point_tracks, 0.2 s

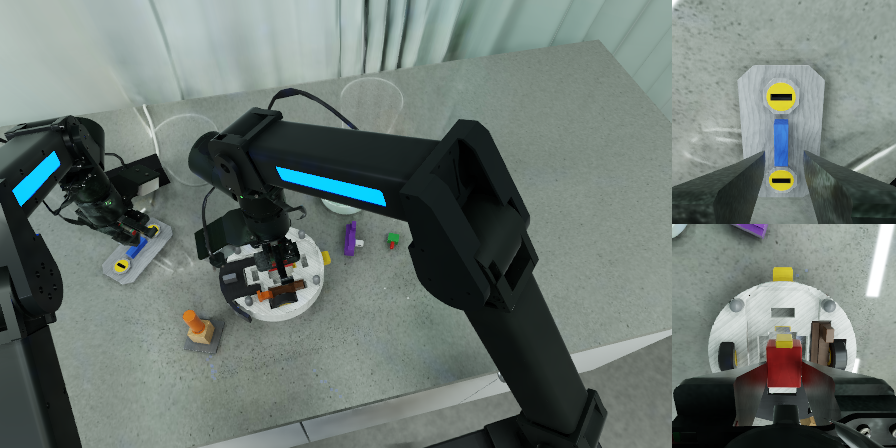R -90 46 662, 0 53 85, 31 81 -51, 29. L -364 25 753, -1 53 85, -89 -40 24, 29. Camera 713, 1 -52 -85
0: (266.6, 210.8, 0.561)
1: (273.7, 240.9, 0.675)
2: (281.4, 267.9, 0.650)
10: (96.6, 199.0, 0.651)
11: (117.5, 232.9, 0.759)
12: (139.4, 244.3, 0.747)

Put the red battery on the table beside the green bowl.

0: (277.2, 194.6, 0.545)
1: (284.1, 235.1, 0.653)
2: (287.0, 246.3, 0.643)
10: (95.2, 193.6, 0.631)
11: (116.6, 228.0, 0.740)
12: (139.7, 241.4, 0.726)
